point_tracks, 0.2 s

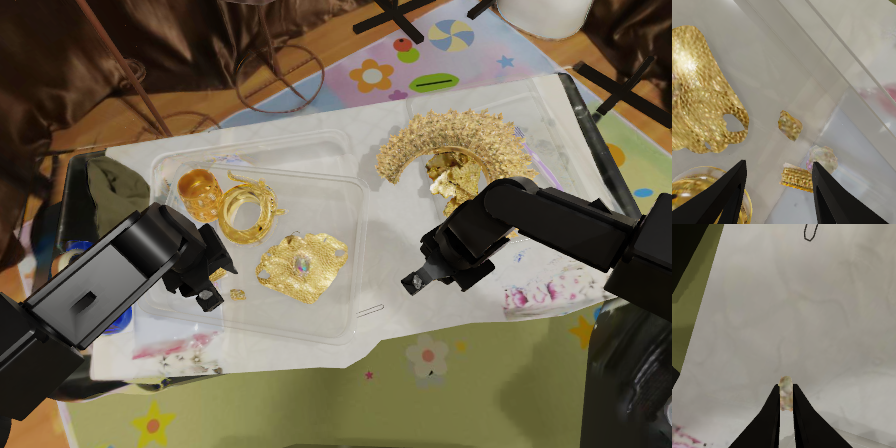R 177 83 712, -9 46 89, -57 -75 33, 9. L -195 91 708, 33 47 82, -78 62 -5, 46. Base. Camera 735, -6 -43 -90
0: (465.7, 243.9, 0.605)
1: (445.9, 279.8, 0.707)
2: (434.8, 266.4, 0.717)
10: (175.5, 247.5, 0.610)
11: (205.3, 290.0, 0.707)
12: (236.4, 265.6, 0.710)
base: (0.000, 0.000, 0.000)

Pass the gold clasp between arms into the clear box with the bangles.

0: (472.5, 239.8, 0.597)
1: (444.4, 276.7, 0.697)
2: (436.9, 267.0, 0.704)
10: (181.0, 241.3, 0.595)
11: (216.6, 282.6, 0.693)
12: (247.4, 257.1, 0.690)
